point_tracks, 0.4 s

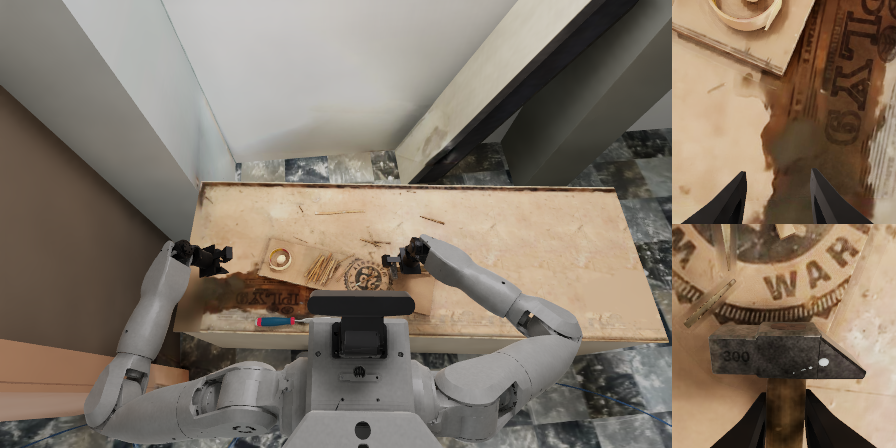R 257 172 1375, -12 46 88, -7 -89 46, 23. L -401 155 1298, 43 33 84, 15 89 -43, 39. Camera 1378, -1 -43 -90
0: (413.1, 257.0, 1.270)
1: (404.2, 274.3, 1.365)
2: (402.4, 263.7, 1.385)
10: (200.1, 258.5, 1.197)
11: (225.1, 274.7, 1.285)
12: (224.8, 259.2, 1.311)

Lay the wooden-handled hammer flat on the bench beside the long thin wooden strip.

0: (388.1, 238.2, 1.251)
1: (380.1, 253.1, 1.354)
2: (379.7, 248.1, 1.363)
10: (199.4, 258.2, 1.196)
11: (224.6, 274.6, 1.284)
12: (224.3, 258.7, 1.310)
